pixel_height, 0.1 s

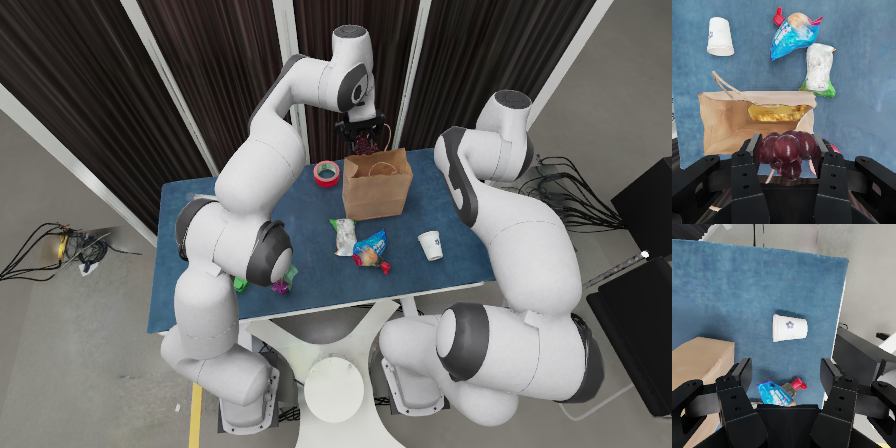R 338 844 548, 0 100 0, 25 0 -97, 60. L 61 802 687, 12 99 -6, -98 11 -14, 42. Camera 1202, -1 88 47, 100 2 0

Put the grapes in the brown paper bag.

R464191358500500500501 L376143391492512486486
